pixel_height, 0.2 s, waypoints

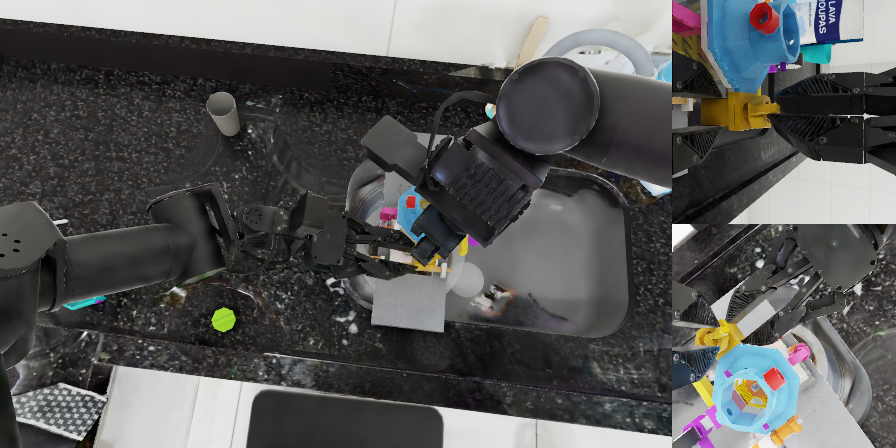R 133 686 186, 0 100 0, 68 0 73, 16. L 112 761 189, 95 28 -13, -13 -1 -99, 25. Camera 884, 0 95 31, 100 0 0

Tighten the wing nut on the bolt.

R432246206501470500501 L407259121500500500484
